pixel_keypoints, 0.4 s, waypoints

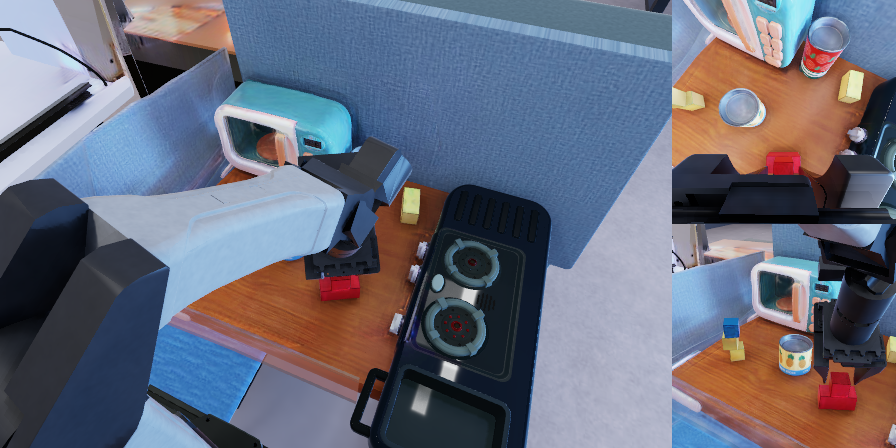R 6 71 620, -5 15 99, 99 -9 6, 46. Camera 592, 0 -62 -79

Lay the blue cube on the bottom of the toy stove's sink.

R473493380447519403501513405
